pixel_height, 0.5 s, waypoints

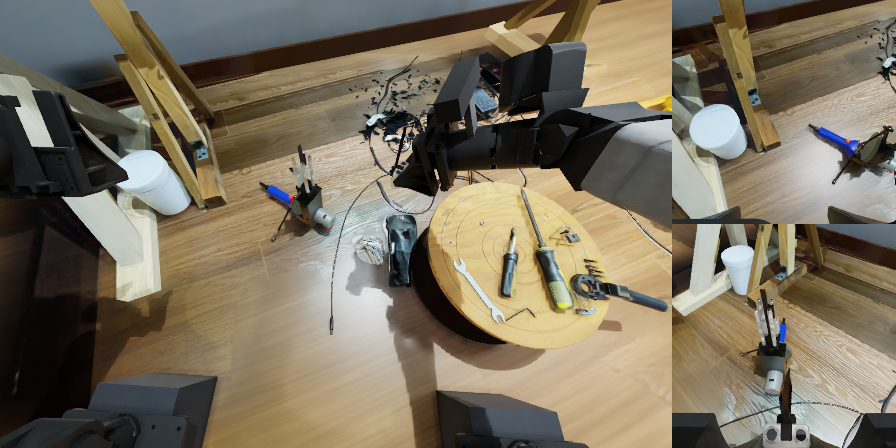R 120 353 262, -75 55 37, 47 4 88, 33. L -325 262 197, 2 67 74, 100 0 -3, 74. Camera 635, 0 90 43, 100 0 0

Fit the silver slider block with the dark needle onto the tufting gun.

R349149300505507502467 L091176373
